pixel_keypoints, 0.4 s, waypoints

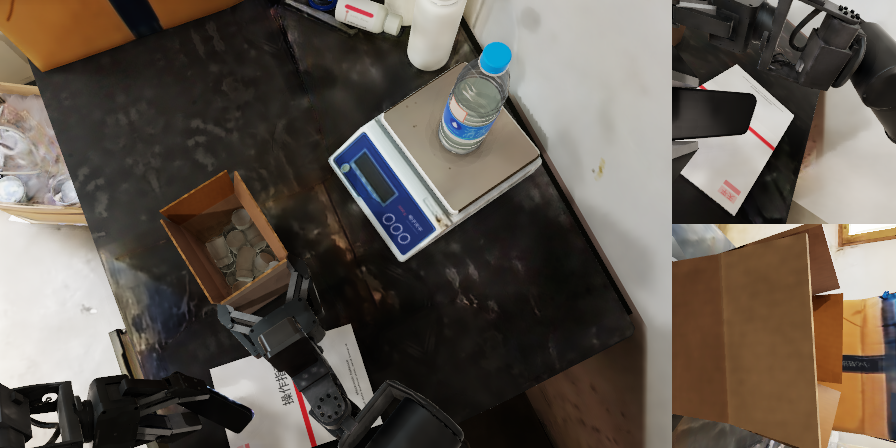R -109 63 783, -52 -72 45, 84 -54 10, 84. L -177 226 746, 84 3 55, -27 89 37, 42. Camera 866, -3 -23 -97

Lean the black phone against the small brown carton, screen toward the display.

R488740481398665481479584486 L257793500355794498362746503
